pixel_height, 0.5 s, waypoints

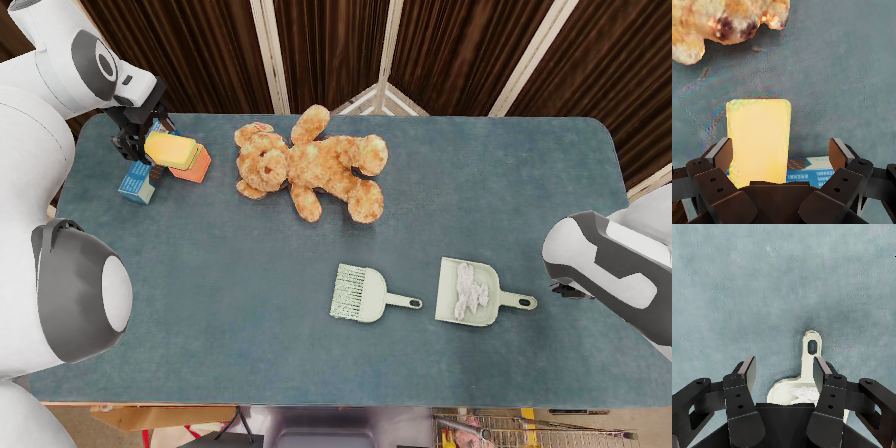R 436 734 191, -2 100 0, -18 0 -98, 52. L -375 714 466, 16 98 -10, -30 -5 -95, 85. Camera 863, 0 93 37, 100 0 0

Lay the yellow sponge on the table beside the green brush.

R559273129500500501501 L158138132503503493501
